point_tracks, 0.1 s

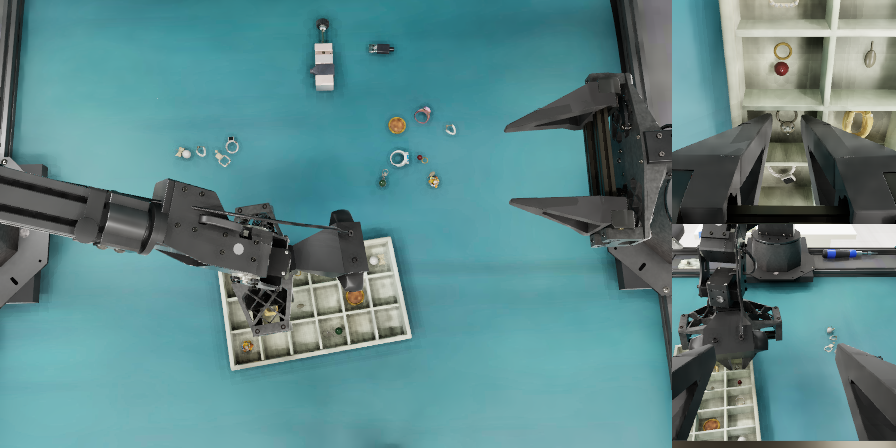R 169 -55 542, -100 3 9, -1 -98 20, 64. L -88 70 771, -2 20 98, 17 97 -19, 15. Camera 794, 0 -20 -98
0: (657.9, 158.2, 0.532)
1: (524.7, 208.3, 0.534)
2: (517.7, 120.3, 0.550)
10: (258.0, 265.9, 0.653)
11: (270.4, 291.1, 0.767)
12: (266.3, 264.4, 0.774)

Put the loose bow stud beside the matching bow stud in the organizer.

0: (657.9, 158.2, 0.532)
1: (524.7, 208.3, 0.533)
2: (517.7, 120.2, 0.550)
10: (259.3, 265.7, 0.646)
11: (271.9, 291.3, 0.760)
12: (267.8, 264.2, 0.767)
